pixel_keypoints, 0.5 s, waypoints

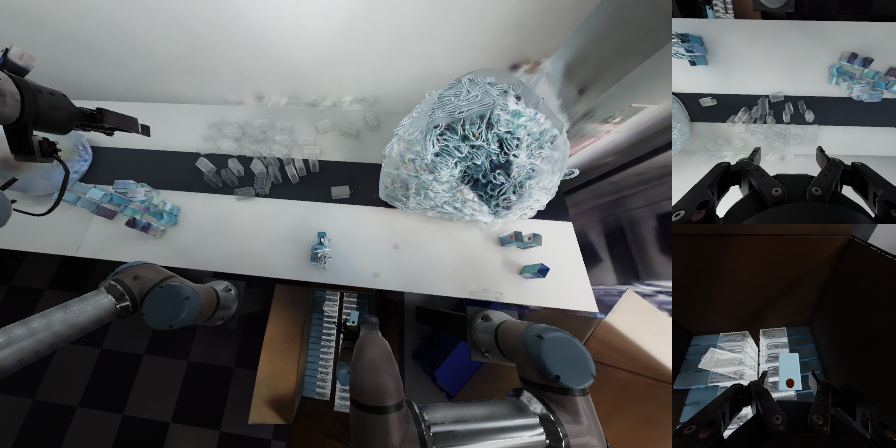R 88 513 1058, 17 -18 97, 97 19 -13, 67. L -469 -212 463, 10 -17 98, -99 -7 9, 88. Camera 1432, -5 -32 -95

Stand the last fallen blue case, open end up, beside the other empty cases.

R516669536510642531526647533
